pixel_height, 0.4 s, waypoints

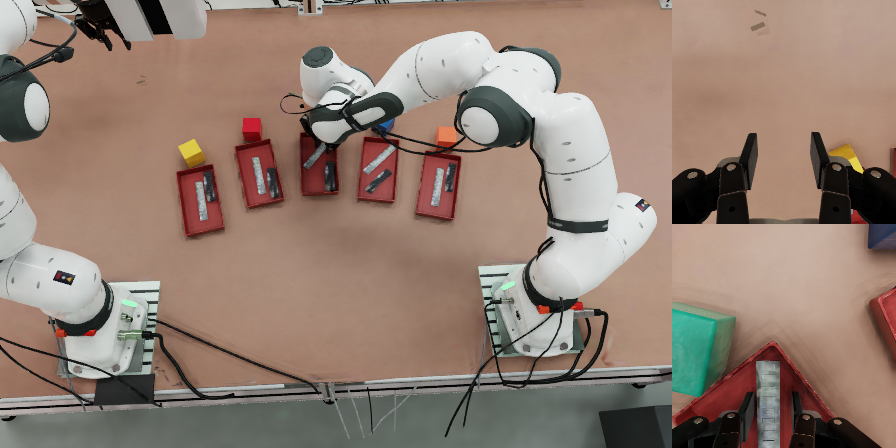R -41 1199 764, 1 100 -2, 81 -2 -58, 36. L -555 964 915, 0 100 0, 100 0 4, 45. Camera 1214, 0 92 40, 100 0 0

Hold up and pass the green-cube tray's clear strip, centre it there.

R323145014501499500501 L119045250500500500501
